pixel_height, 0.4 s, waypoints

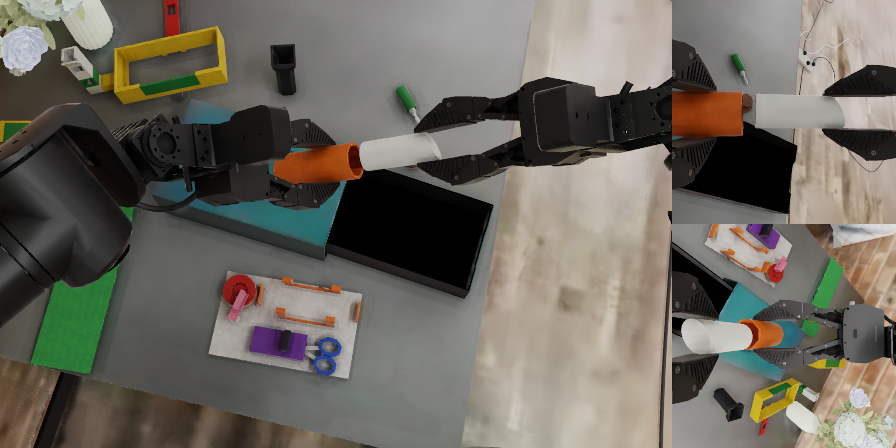R 105 666 309, -74 66 14, -10 -31 95, 33. L -15 727 313, 64 71 30, 11 31 -95, 43. Camera 901, 0 95 31, 100 0 0

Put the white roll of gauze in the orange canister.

R418151228501500501487 L324165175500500500488
